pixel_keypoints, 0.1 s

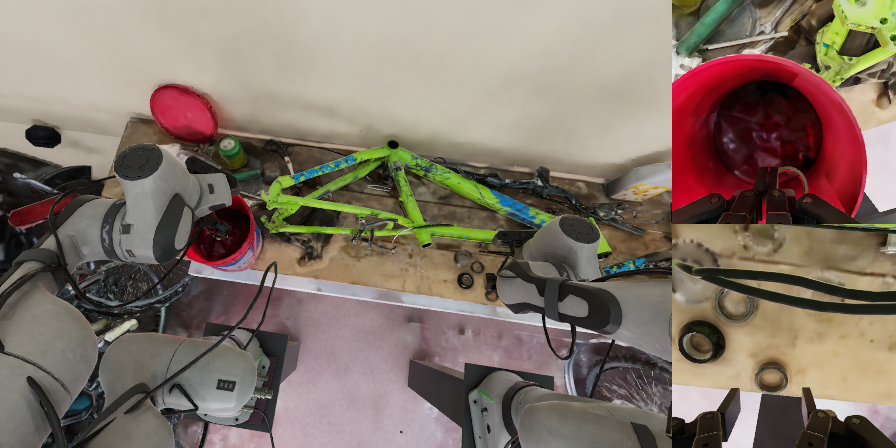R 440 177 942, 0 48 88, 100 1 -1, 55. L -289 10 842, 0 29 96, 88 45 -14, 5. Camera 1007, 0 -29 -96

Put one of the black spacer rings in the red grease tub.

R683574500648598500678598500 L362482500384509501377504499
